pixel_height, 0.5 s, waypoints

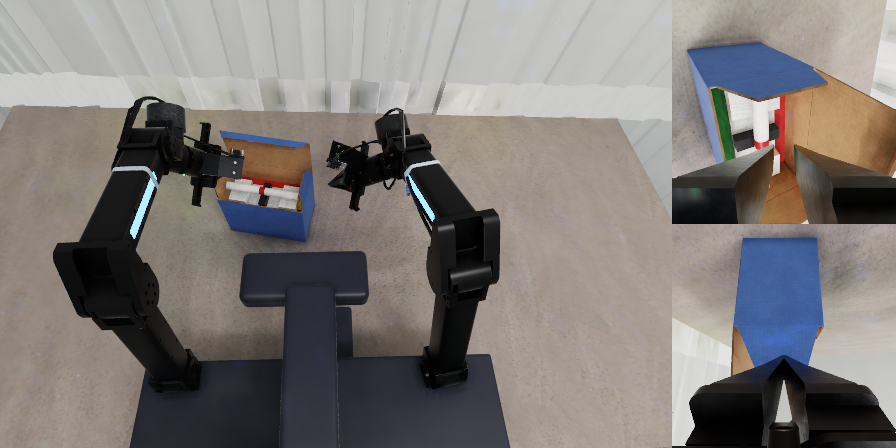R 2 729 514, -75 65 14, -18 0 -98, 0. L -249 706 535, 31 84 45, 14 -50 85, 15. Camera 945, 1 87 49, 100 -1 0

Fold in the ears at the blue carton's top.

R334184216500500500500 L200165220506515480485
